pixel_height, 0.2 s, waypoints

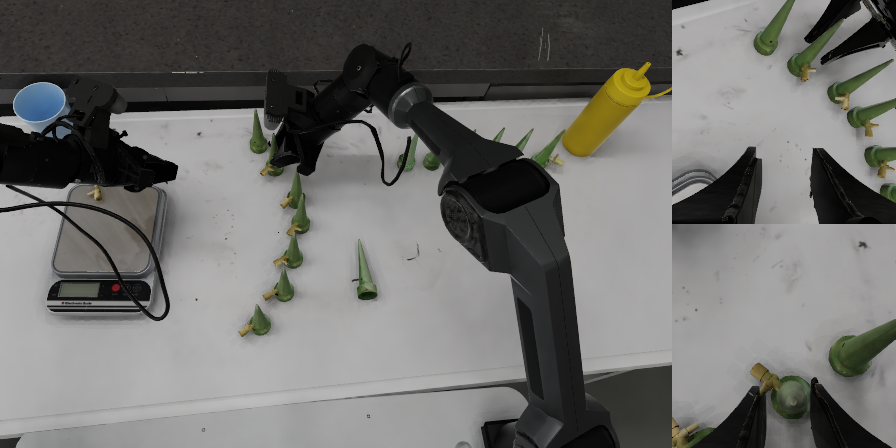R -33 665 454, -58 81 -3, -3 2 100, 26. L -188 591 370, 61 69 37, 76 -39 -52, 28. Camera 718, 8 89 44, 100 -9 0

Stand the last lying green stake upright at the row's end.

R283146068500500500501 L158168126497497503501
